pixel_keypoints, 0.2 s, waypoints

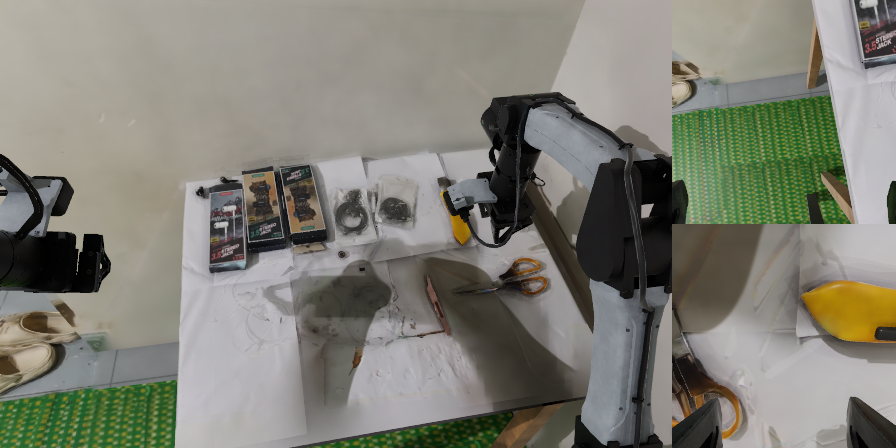R 288 2 847, 1 66 75, -16 -74 65, 61. L -347 53 588, -4 15 99, 100 2 4, 97. Camera 742, 0 -62 -79

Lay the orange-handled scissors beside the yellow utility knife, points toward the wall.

R706462433692562442672502447 L167550499277562500181560499
